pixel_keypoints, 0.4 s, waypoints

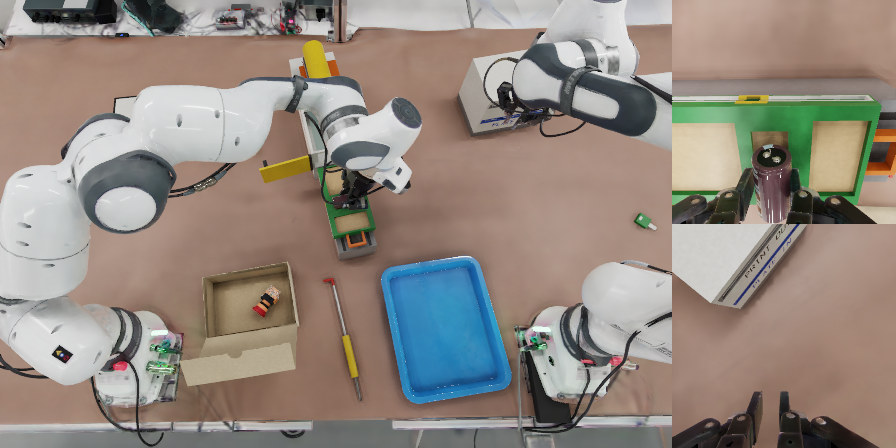R 416 -241 939, 1 35 94, 79 57 -22, 15. L 24 -63 1024, -29 40 87, 22 91 -35, 29. Camera 1053, -1 -35 -94

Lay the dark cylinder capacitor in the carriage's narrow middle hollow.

R698297500669344499680353501 L529428508513467512511457502
